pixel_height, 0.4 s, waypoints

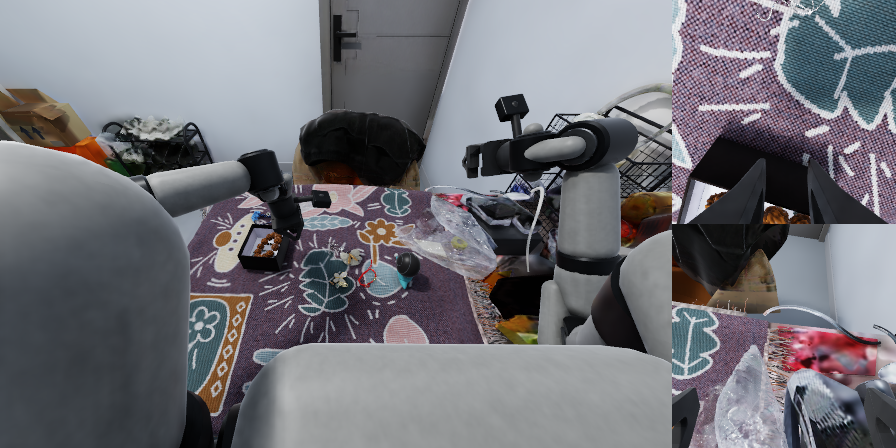R 345 286 484, 8 57 82, 99 -16 2, 89. L -106 456 408, 14 99 6, 25 2 -97, 22. Base. Camera 551, 0 72 70, 100 0 0

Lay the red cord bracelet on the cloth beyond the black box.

R486160265500500500500 L352254080502502490501 B500500500
